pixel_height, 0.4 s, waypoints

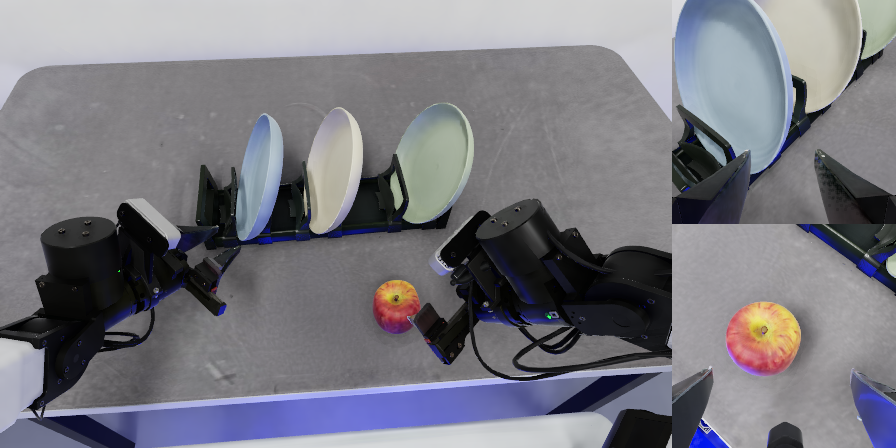R 127 502 260, -42 81 42, 70 -1 71, 86. L -150 487 331, 55 41 73, 76 13 -64, 40. Camera 607, 0 80 60, 100 0 0

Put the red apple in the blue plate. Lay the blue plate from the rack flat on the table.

R433299106497496497500 L229231131502506502499
